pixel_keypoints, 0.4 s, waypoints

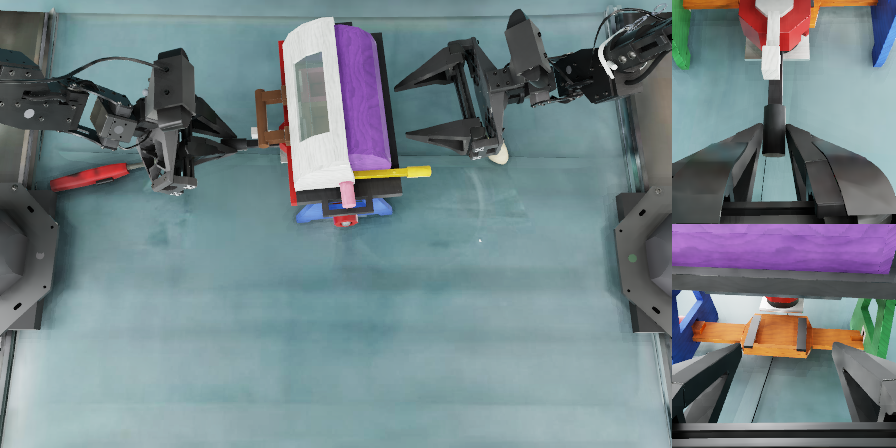R 99 -149 762, -98 19 5, -17 -95 25, 61. L -143 -107 770, 72 10 69, 10 96 -25, 14. Camera 783, 0 -26 -97

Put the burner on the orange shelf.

R667301500581369500569289499 L307353510392391511391370507
